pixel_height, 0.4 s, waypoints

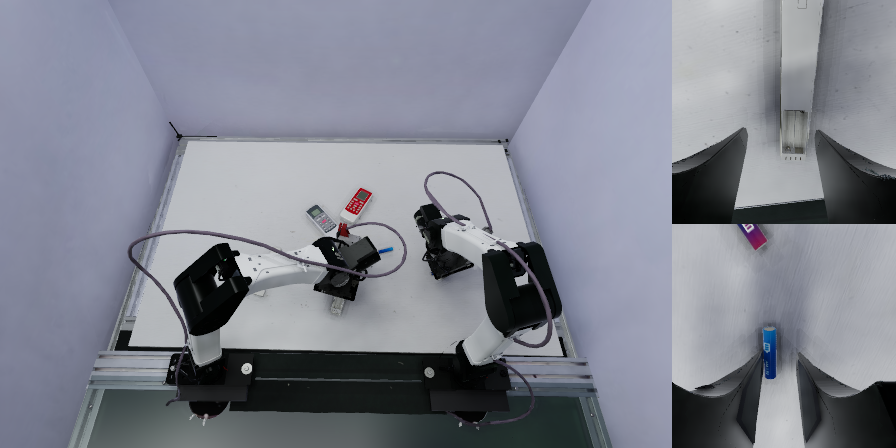R 288 942 404, 45 89 9, 23 -2 -97, 26. L -3 918 342, 5 95 32, 96 3 -27, 54. Camera 962, 0 86 51, 100 0 0

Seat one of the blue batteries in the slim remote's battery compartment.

R441271017501500501499 L297268091542507481501
